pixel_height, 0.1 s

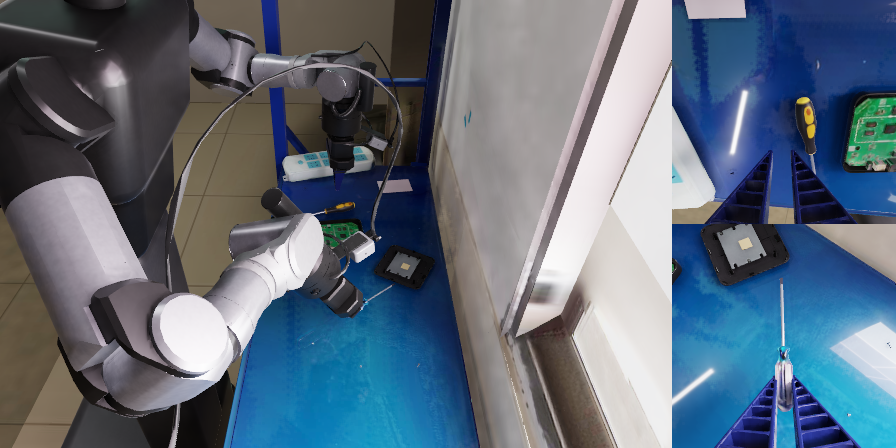R 33 725 620, 44 83 36, 63 1 -78, 15. L 5 727 1008, 1 100 0, 12 0 -99, 19. Camera 786, 0 65 76, 100 0 0

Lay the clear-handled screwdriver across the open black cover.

R373284071500494499485 L338185059500500500499
